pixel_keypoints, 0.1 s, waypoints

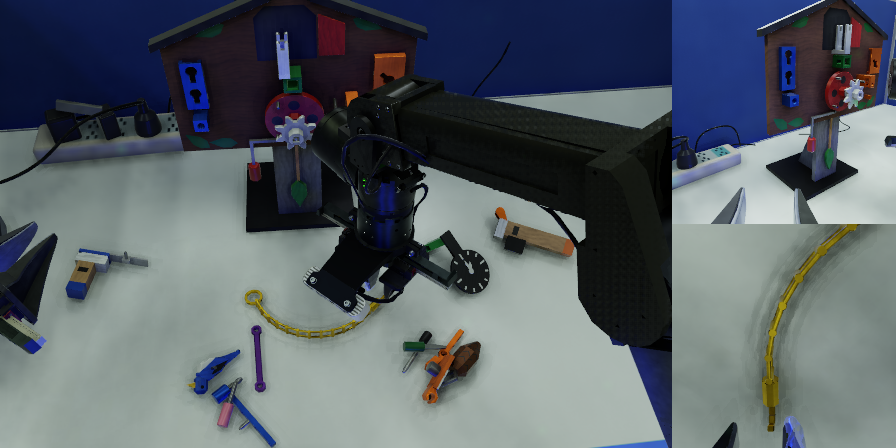R 53 72 717, 1 69 73, -77 -46 45, 21. L -281 15 573, 53 -71 47, 85 40 -36, 23. Camera 618, 0 -68 -73

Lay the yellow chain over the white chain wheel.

R545505524552617523529594520 L118675499218536501190511498
